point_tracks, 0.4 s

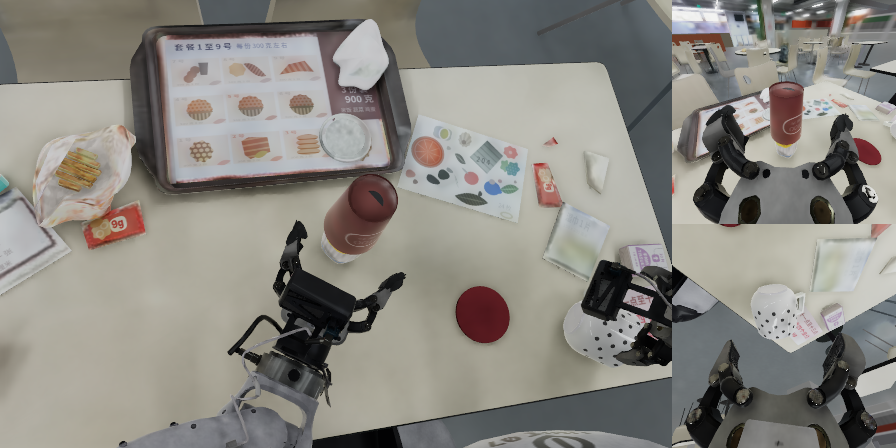R 417 131 783, -10 15 98, 46 -87 18, 120. L 17 26 663, 41 -87 28, 90 44 3, 120. Camera 838, 18 -29 -94
0: (698.9, 319.4, 0.665)
1: (617.2, 363.9, 0.770)
2: (653.6, 273.5, 0.795)
10: (307.3, 339.8, 0.629)
11: (403.7, 271.4, 0.665)
12: (297.0, 219.9, 0.661)

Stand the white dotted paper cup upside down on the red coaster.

0: (677.7, 319.4, 0.676)
1: (607.7, 369.2, 0.779)
2: (640.0, 278.4, 0.808)
10: (307.1, 339.9, 0.629)
11: (403.7, 271.5, 0.665)
12: (296.8, 219.9, 0.661)
